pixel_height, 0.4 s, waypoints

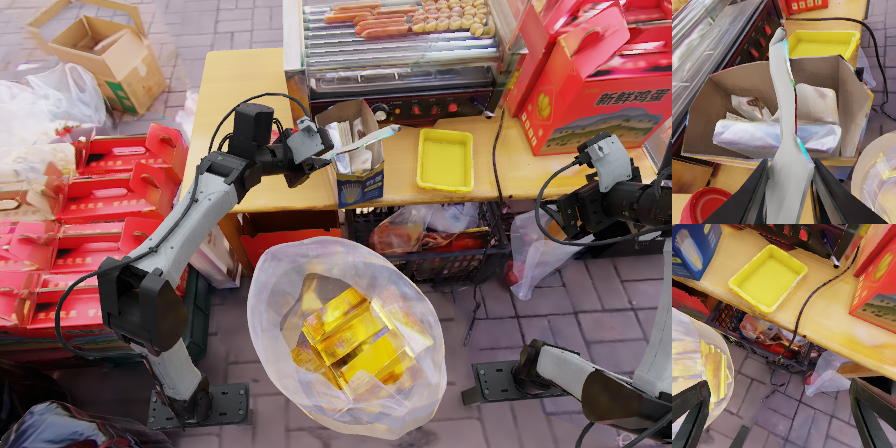R 388 576 374, -26 72 64, 88 -10 47, 97. L -45 650 521, 71 51 48, 37 30 -88, 30. Camera 816, -2 88 48, 100 2 0

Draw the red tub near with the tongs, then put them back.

R570192240500500500501 L319157167503497496470
